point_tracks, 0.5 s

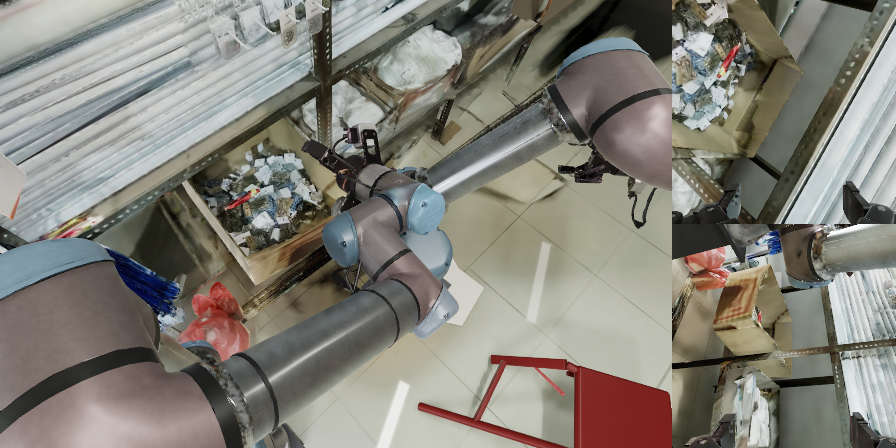R 573 -174 960, -93 -16 33, -16 -63 -76, 87. L -37 -149 815, -58 -43 69, -61 -34 -72, 82. Camera 1160, 0 -47 -88
0: (618.9, 160.1, 0.920)
1: (557.0, 170.8, 1.000)
2: (569.4, 138.2, 0.919)
10: (353.0, 173.5, 0.732)
11: (302.8, 142.9, 0.778)
12: (333.3, 165.4, 0.852)

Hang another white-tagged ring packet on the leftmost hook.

0: (619.0, 160.1, 0.919)
1: (557.1, 170.8, 1.000)
2: (569.5, 138.1, 0.919)
10: (310.2, 204.7, 0.863)
11: (272.7, 199.2, 0.947)
12: (310.9, 198.8, 0.992)
